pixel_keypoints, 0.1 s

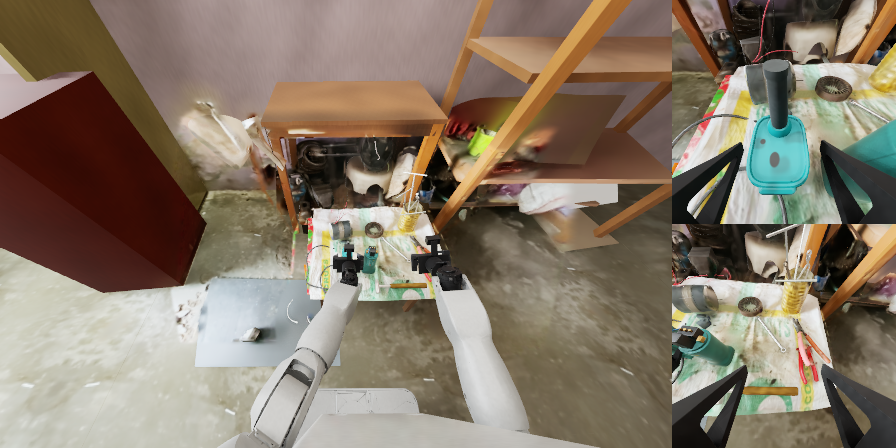R 348 122 836, 5 -22 97, 99 -11 -8, 89. L 55 147 1000, 1 -40 92, 100 1 -1, 89. Base. Camera 968, 0 -63 -78

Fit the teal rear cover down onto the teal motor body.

R600566500574548500602544500 L514568502519547502505547502 B500500500
